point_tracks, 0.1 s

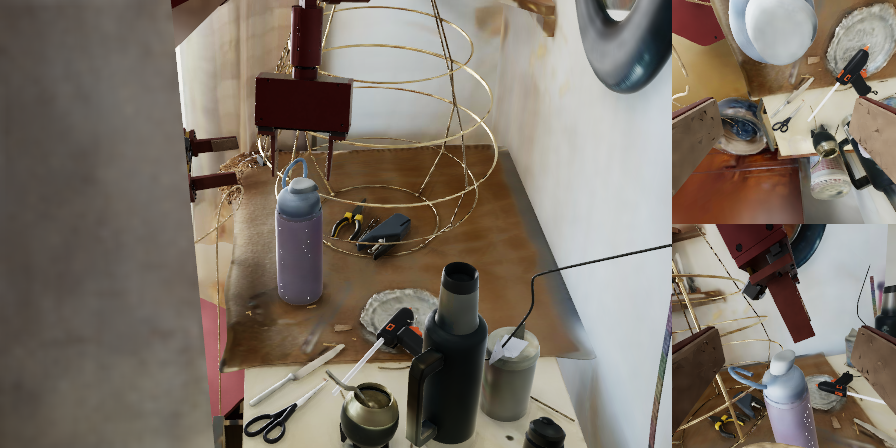R -165 -98 1556, 99 -12 -5, 5 70 -71, 74. L -53 -85 1546, -5 94 33, 99 8 -8, 74. Camera 1084, 0 -82 -57
0: (152.4, 170.2, 1.562)
1: (229.5, 141.2, 1.589)
2: (228.0, 181.0, 1.522)
10: (304.6, 91.5, 1.506)
11: (332.2, 170.9, 1.542)
12: (271.4, 166.3, 1.550)

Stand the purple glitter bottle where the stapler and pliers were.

done
